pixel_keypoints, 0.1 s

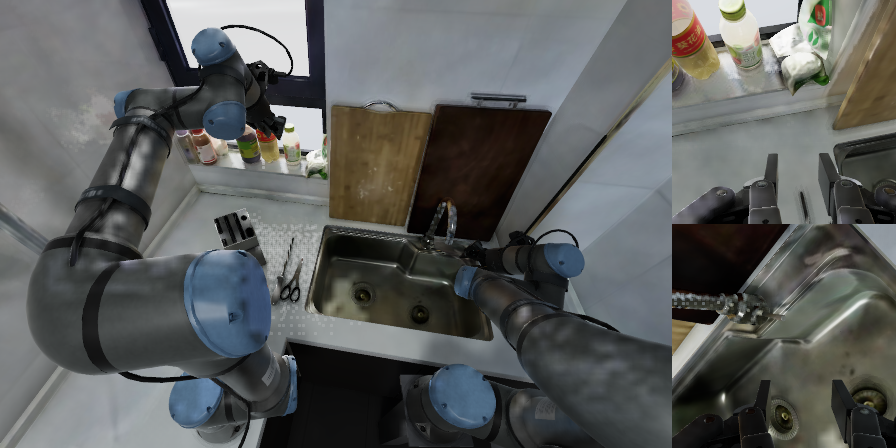R 427 122 894, -23 14 96, 57 82 2, 43. L -184 -264 813, 16 22 96, 94 25 -21, 29. Camera 1079, 1 -66 -76

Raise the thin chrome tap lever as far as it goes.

R648547584617532572625560573 L420329500447369499430363501
